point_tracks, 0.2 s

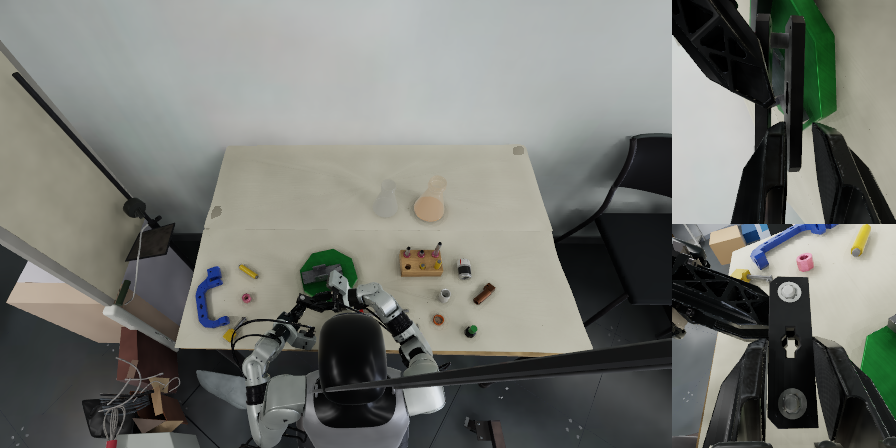R -59 219 1017, -95 16 27, 11 -62 78, 24. L -94 232 1019, 42 -42 81, -39 72 58, 14. Camera 1053, -3 -53 -85
0: (356.0, 297.3, 0.985)
1: (313.6, 308.2, 1.000)
2: (316.1, 296.0, 1.034)
10: (279.5, 334.8, 0.923)
11: (300.7, 310.0, 1.029)
12: (304.7, 302.8, 1.009)

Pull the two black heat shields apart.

0: (356.0, 297.4, 0.985)
1: (314.2, 305.3, 1.007)
2: (315.3, 299.7, 1.023)
10: (280.2, 334.1, 0.924)
11: (301.5, 309.2, 1.030)
12: (305.4, 302.2, 1.010)
